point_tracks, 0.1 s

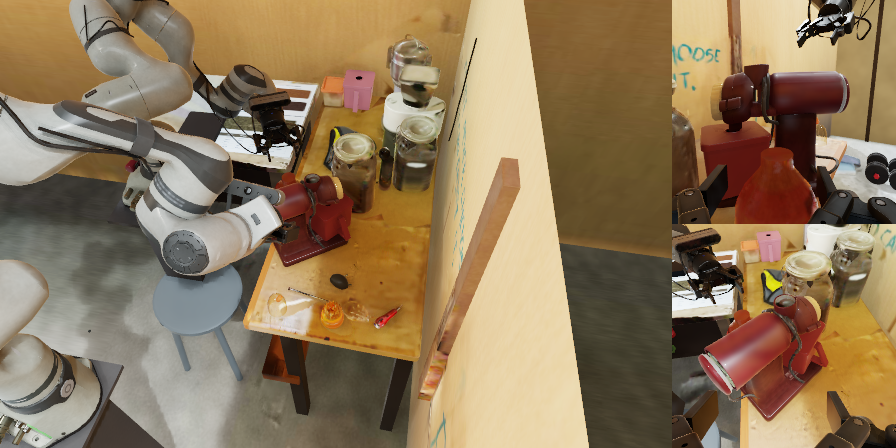R -134 -8 1020, 27 -15 95, 94 26 -22, 88. L -155 -197 1362, 27 79 -55, -96 21 -16, 75. Camera 1080, 0 -63 -78
0: (250.4, 229.3, 0.906)
1: (252.3, 213.9, 1.032)
2: (297.5, 226.8, 1.008)
10: (274.7, 128.1, 1.428)
11: (266.8, 159.3, 1.354)
12: (298.7, 153.1, 1.370)

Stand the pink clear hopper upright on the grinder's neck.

0: (252.4, 232.3, 0.904)
1: (254.1, 216.3, 1.030)
2: (299.4, 229.5, 1.006)
10: (274.4, 128.6, 1.427)
11: (266.3, 159.7, 1.353)
12: (298.5, 153.6, 1.368)
